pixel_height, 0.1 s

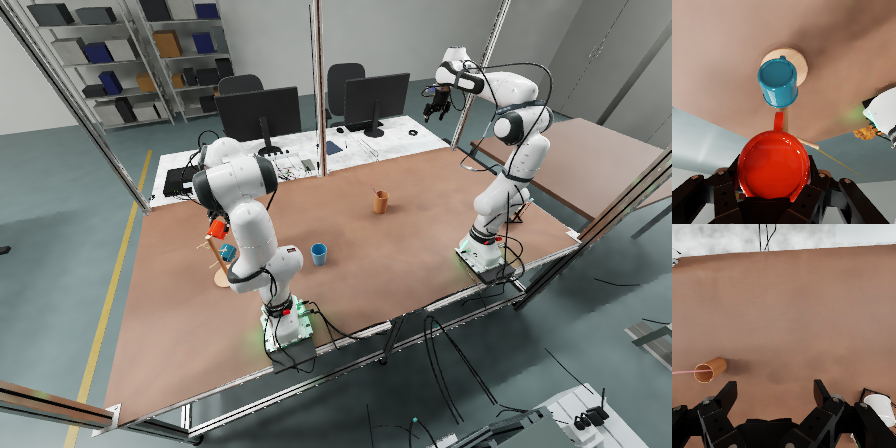R 547 601 1415, -2 100 8, 95 0 32, 89. L -522 811 775, -24 73 -65, 94 1 -34, 72. Camera 1093, 0 71 71, 100 0 0

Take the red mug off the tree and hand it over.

L222220311499499499460
